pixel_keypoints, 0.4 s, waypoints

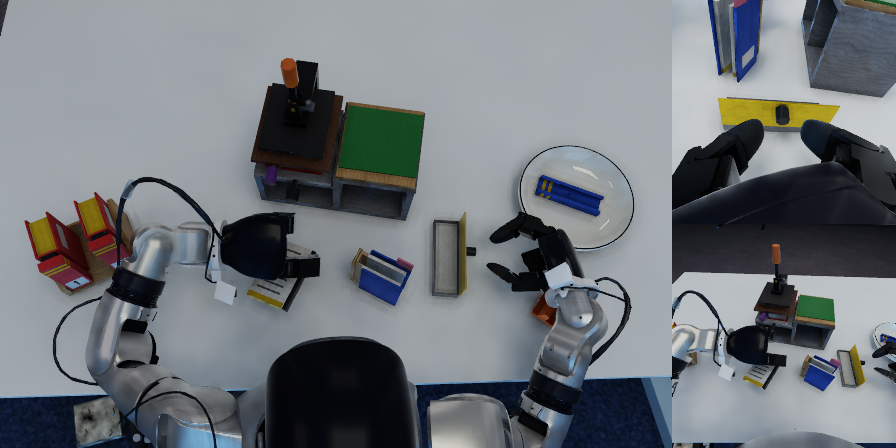R 236 42 825, -86 -4 51, 15 -97 18, 30, tips -13 65 129, -14 103 127, -49 43 59. L -64 45 816, 38 4 92, 88 27 -38, 64, tips 13 45 128, 13 119 136, 46 40 57. Camera 849, 0 -36 -93

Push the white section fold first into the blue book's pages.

R728516372644552423638492406t500500500i500500500 L385511456462533441441537434i500500500
